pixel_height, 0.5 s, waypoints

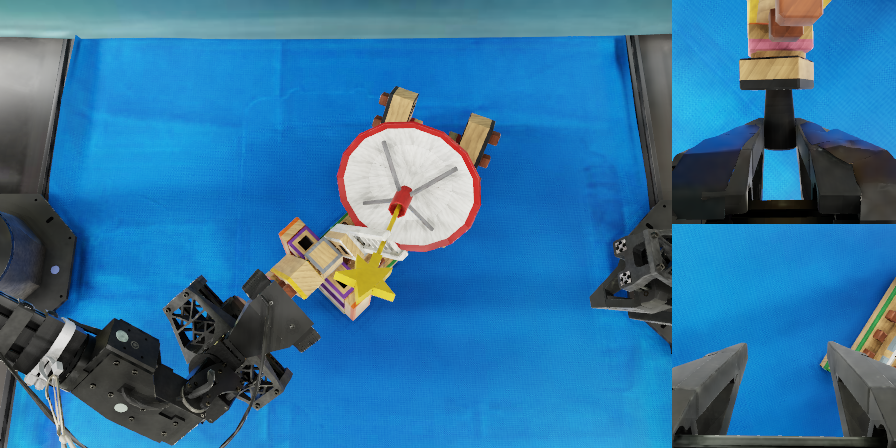R 271 588 99, -43 89 -14, -90 -40 18, 43. L -120 714 114, 15 82 55, 65 34 -68, 15. Camera 791, -2 95 30, 100 2 0

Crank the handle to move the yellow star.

R623305203500500500500 L233294099500500499485
